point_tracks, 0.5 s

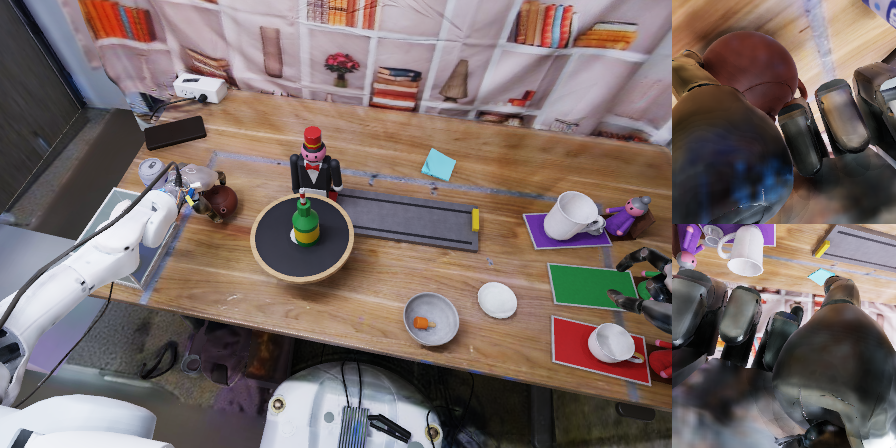R 454 93 673, -56 -10 82, -49 84 -23, 34, tips 42 -145 239, 44 -188 238, 36 -145 142, 59 -145 137, 72 -151 118. L -297 -52 1035, -1 43 90, -8 -90 43, 87, tips -55 126 226, -57 229 222, -21 160 127, 2 159 126, 18 171 111. Camera 884, 0 -55 -84
0: (716.5, 300.5, 0.574)
1: (624.3, 267.3, 0.679)
2: (613.1, 296.6, 0.666)
3: (0.042, -0.145, 0.239)
4: (0.044, -0.188, 0.238)
5: (0.036, -0.145, 0.142)
6: (0.059, -0.145, 0.137)
7: (0.072, -0.151, 0.118)
10: (202.2, 177.0, 0.927)
11: (216.7, 184.3, 1.058)
12: (214.7, 222.3, 1.012)
13: (-0.055, 0.126, 0.226)
14: (-0.057, 0.229, 0.222)
15: (-0.021, 0.160, 0.127)
16: (0.002, 0.159, 0.126)
17: (0.018, 0.171, 0.111)

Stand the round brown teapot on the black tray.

0: (716.3, 300.5, 0.574)
1: (624.4, 266.9, 0.680)
2: (612.8, 297.0, 0.667)
10: (207.6, 151.5, 0.833)
11: (227.4, 170.5, 0.955)
12: (219.6, 194.7, 0.929)
14: (-0.057, 0.230, 0.221)
